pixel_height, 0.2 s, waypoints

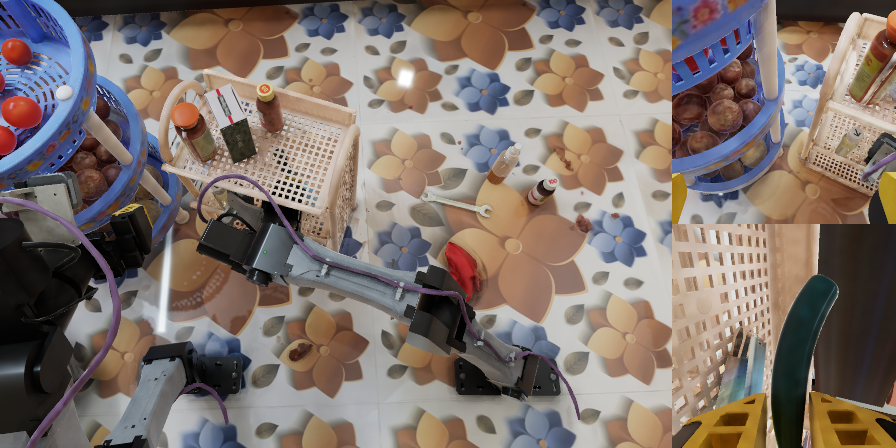R -77 774 340, 21 37 90, 11 -93 35, 17. L -309 562 207, -9 56 83, 99 -2 13, 93. Camera 987, 0 94 33, 100 0 0

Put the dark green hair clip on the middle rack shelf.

R287190202493496506495 L093217424500500500501
